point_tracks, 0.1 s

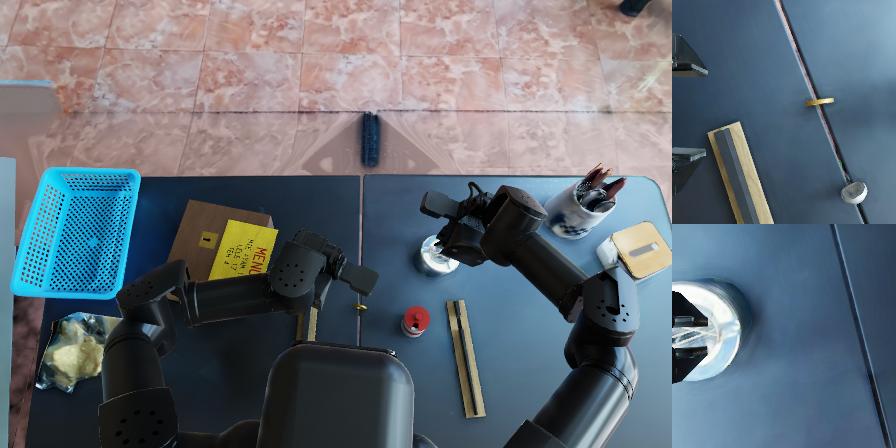R 256 42 1259, -31 30 90, 28 -88 39, 14. L -43 135 1191, -1 40 91, -42 83 -37, 56. Camera 1257, 1 -40 -92
0: (469.0, 226.6, 1.151)
1: (440.8, 247.7, 1.252)
2: (443.6, 235.3, 1.265)
10: (315.6, 265.6, 1.081)
11: (309.9, 297.7, 1.177)
12: (324.4, 268.7, 1.205)

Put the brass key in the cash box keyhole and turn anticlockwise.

0: (469.0, 226.7, 1.151)
1: (440.8, 248.1, 1.252)
2: (443.7, 235.2, 1.266)
10: (330.7, 272.4, 1.089)
11: (323.5, 303.6, 1.185)
12: (338.3, 275.0, 1.212)
